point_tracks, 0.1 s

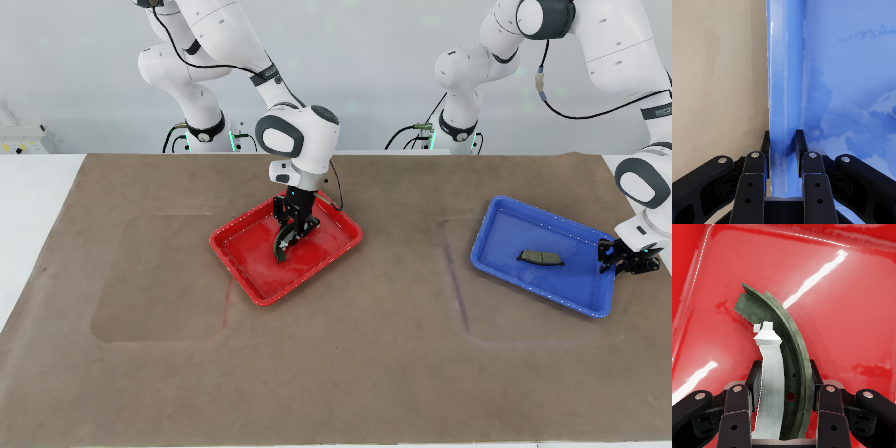R -124 33 1055, -30 80 51, -78 -52 36, 41. L 686 116 1013, -3 58 81, -89 -39 25, 23. Camera 897, 2 -58 -81
0: (300.1, 198.2, 0.993)
1: (297.2, 242.8, 1.044)
2: (280.0, 230.5, 1.065)
10: (639.5, 244.2, 0.915)
11: (600.1, 266.7, 1.018)
12: (618.1, 273.8, 1.007)

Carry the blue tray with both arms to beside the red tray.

0: (299.3, 196.5, 0.994)
1: (290.3, 237.1, 1.051)
2: (284.4, 232.8, 1.059)
10: (639.4, 245.6, 0.916)
11: (604.7, 269.6, 1.016)
12: (613.2, 273.0, 1.011)
